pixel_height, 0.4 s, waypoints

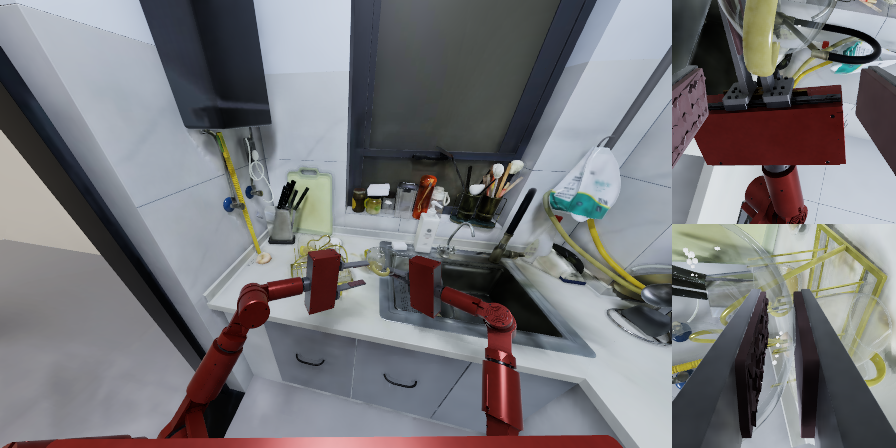R 188 478 491, -58 29 76, 13 96 -26, 9. L 79 408 411, 89 19 42, 11 -97 22, 58. Base. Camera 843, 0 50 86, 100 0 0

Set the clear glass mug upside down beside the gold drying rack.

R389271366500500500491 L364272436502501498492
